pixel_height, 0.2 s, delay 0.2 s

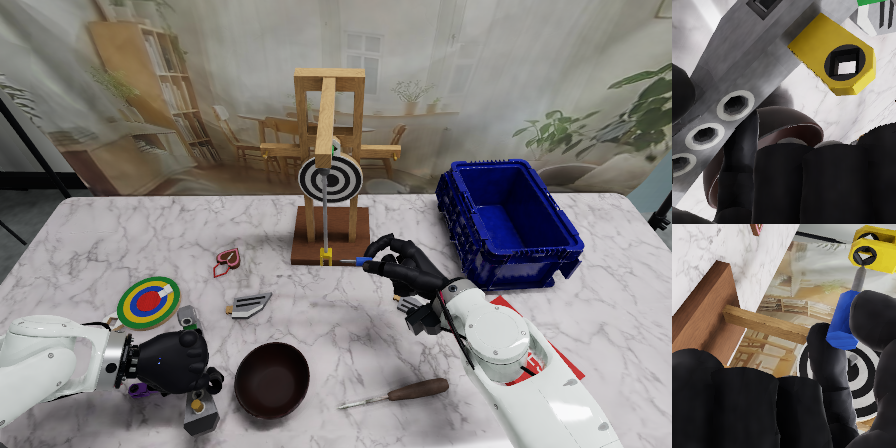R 55 506 387, -97 -21 13, -1 -49 -87, 13, tips -10 -147 192, 0 -158 184, -30 -138 94, -13 -137 83, 2 -129 80. L -243 650 240, -6 99 10, 94 2 35, 29, tips -35 148 187, -23 175 182, -29 139 86, -18 136 76, 1 131 70. Camera 708, 0 73 68, 100 0 0

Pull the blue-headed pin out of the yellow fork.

R367259203500500500487t500500500i500500500 L199379047500500500471t500500500i500500500
